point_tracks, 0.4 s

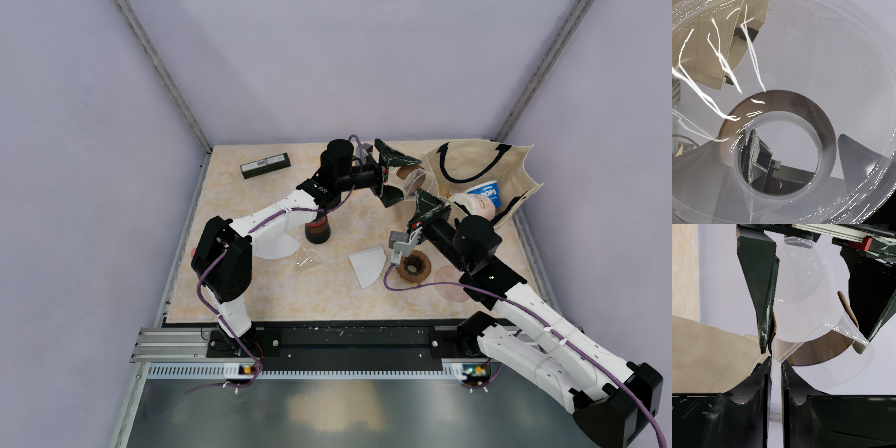R 201 -69 688, -53 -67 52, -14 -54 -83, 7. L 179 -111 680, 97 -19 18, -2 -74 -68, 86. Camera 854, -3 -50 -87
0: (456.8, 229.0, 0.625)
1: (418.8, 198.7, 0.699)
2: (419.9, 191.9, 0.677)
10: (363.5, 185.6, 0.659)
11: (415.0, 157.5, 0.644)
12: (407.9, 195.2, 0.716)

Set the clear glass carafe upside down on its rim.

0: (457.0, 228.6, 0.624)
1: (419.2, 197.3, 0.695)
2: (420.0, 192.2, 0.678)
10: (363.8, 186.3, 0.659)
11: (413.7, 166.1, 0.659)
12: (409.3, 189.4, 0.703)
